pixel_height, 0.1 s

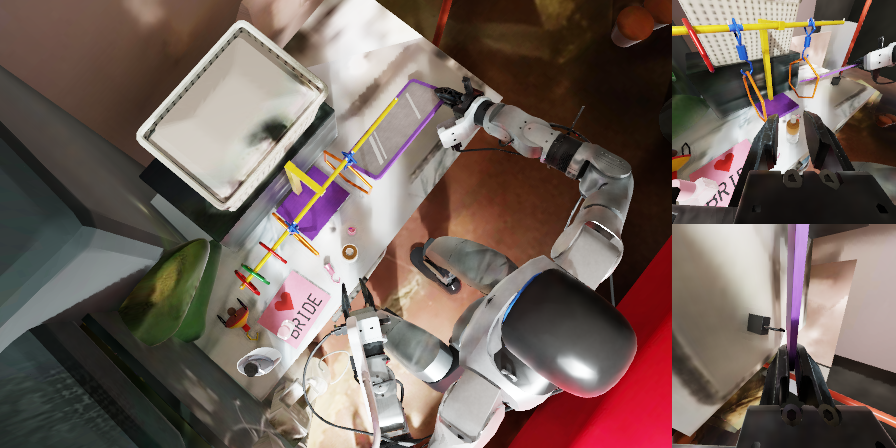R 212 1063 411, -64 54 55, -39 -84 37, 5. L 34 1002 23, -23 26 94, 97 -1 24, 24. Camera 1170, 0 99 14, 100 0 0

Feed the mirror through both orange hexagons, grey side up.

R436085115505501500495 L353286168500500500499
